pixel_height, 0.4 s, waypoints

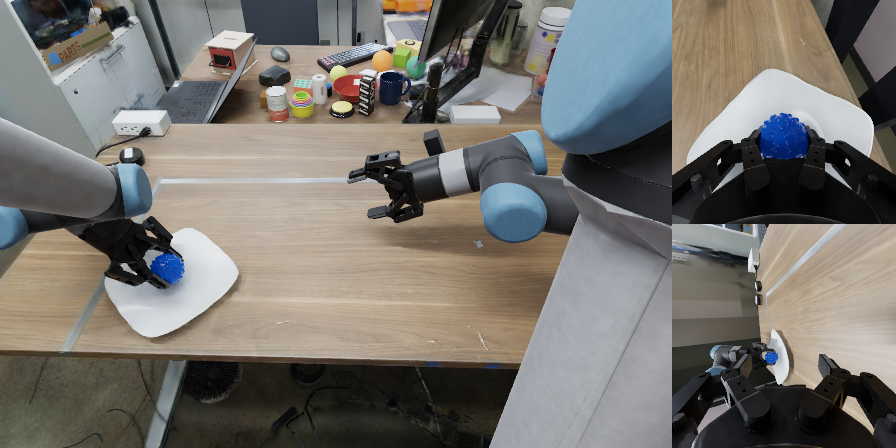R 38 479 526, -88 44 17, 43 90 -8, 85. L -333 583 439, 60 79 -12, -19 0 -98, 47. Camera 626, -1 72 69, 100 2 0

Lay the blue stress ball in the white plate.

R362196147500500500501 L169272038499500500460
